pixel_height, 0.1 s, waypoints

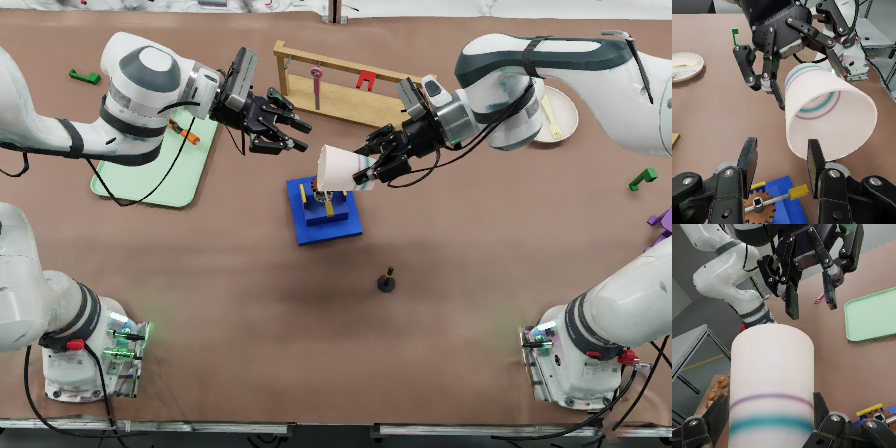R 48 788 502, -87 41 -27, -9 42 90, 70. L -50 759 551, 88 45 -15, -15 -4 -99, 38. Camera 1100, 2 90 44, 100 -2 0

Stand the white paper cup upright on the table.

R354169313500499501460 L311144333507501499501
